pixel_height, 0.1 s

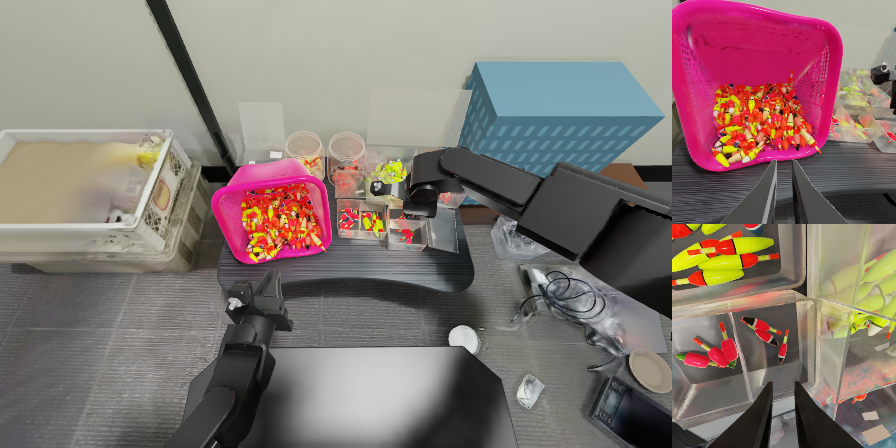R 192 593 387, 14 97 22, 15 -24 96, 16. L -115 533 194, 13 22 97, 98 -14 -10, 12. Base. Camera 656, 0 87 50, 100 0 0

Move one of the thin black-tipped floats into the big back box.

R416208059500500500499 L274276123500500500501 B500500500
